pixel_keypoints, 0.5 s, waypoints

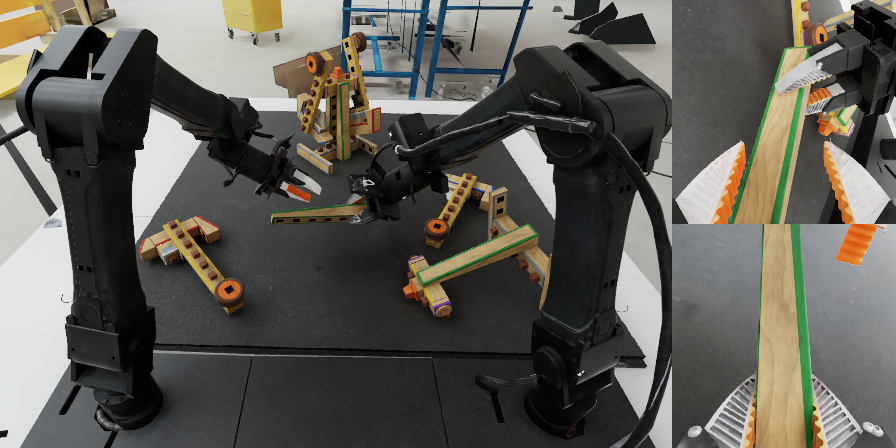R 35 -26 747, -69 40 61, -18 -90 39, 28. L -57 -64 720, 84 42 35, 47 -22 -86, 46. Camera 557, 1 -77 -64

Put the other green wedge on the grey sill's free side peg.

R568441501517483498513459481 L418413504480447499469461494
